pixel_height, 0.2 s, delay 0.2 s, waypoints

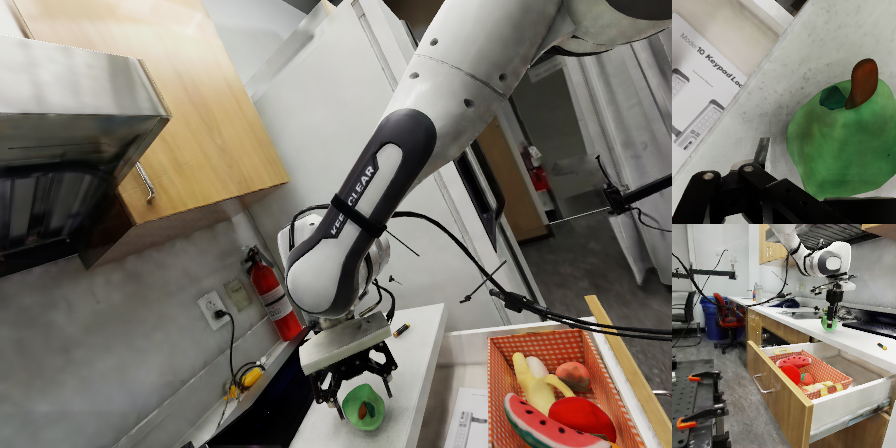R -109 347 454, -9 100 -2, -99 -9 -13, 83. Camera 378, -4 8 100, 90 44 0

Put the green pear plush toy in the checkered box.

R365410025502502502496
